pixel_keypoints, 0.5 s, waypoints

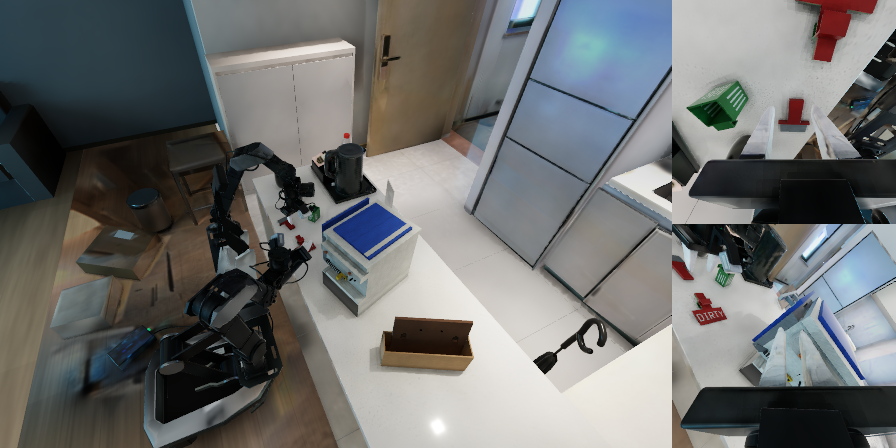R -96 70 1070, 45 -52 73, 68 -34 -65, 19. L -183 -22 1425, 4 72 69, -74 48 -46, 51. Camera 1055, 0 -71 -70

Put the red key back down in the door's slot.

R453563500470532497475529503 L453462505449495511459486506
